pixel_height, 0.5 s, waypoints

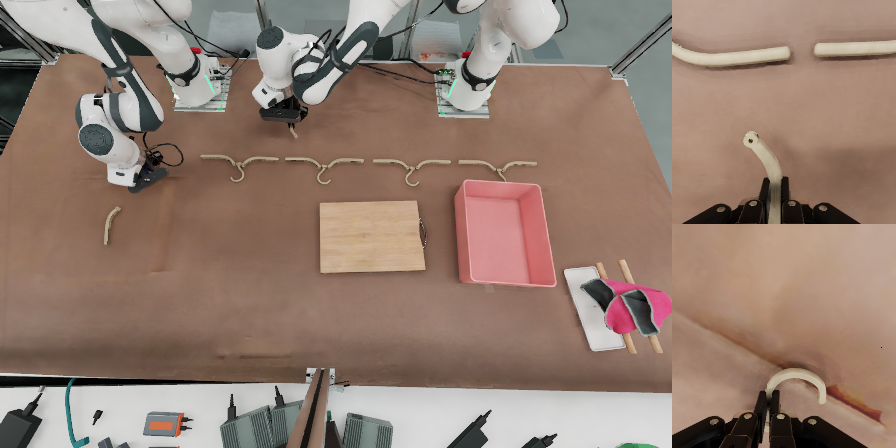R -645 909 510, -24 93 29, -80 -1 -60, 8. L -156 879 676, -1 100 4, -100 -1 9, 12. Camera 932, 0 95 32, 100 0 0

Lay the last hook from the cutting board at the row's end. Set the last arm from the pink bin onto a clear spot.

R153167021501499499492 L287130024496495499489
